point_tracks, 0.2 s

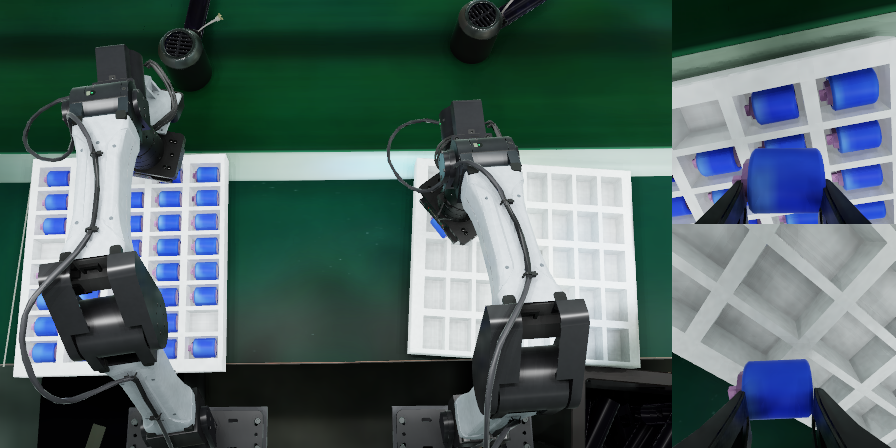R 169 -6 1002, 0 27 96, 59 78 -22, 33. L -268 -85 1002, -2 20 98, 98 18 -2, 36. Camera 1060, 0 -26 -97
0: (462.6, 195.5, 0.887)
1: (436.8, 206.7, 1.008)
2: (458.6, 233.8, 0.996)
10: (137.0, 142.4, 0.884)
11: (177.2, 170.9, 1.001)
12: (140.8, 164.4, 1.002)

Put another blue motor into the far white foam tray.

0: (430.8, 195.0, 0.876)
1: (409.8, 207.6, 0.996)
2: (428.8, 228.3, 0.988)
10: (105.3, 137.1, 0.894)
11: (145.4, 163.6, 1.011)
12: (116.4, 162.2, 1.011)
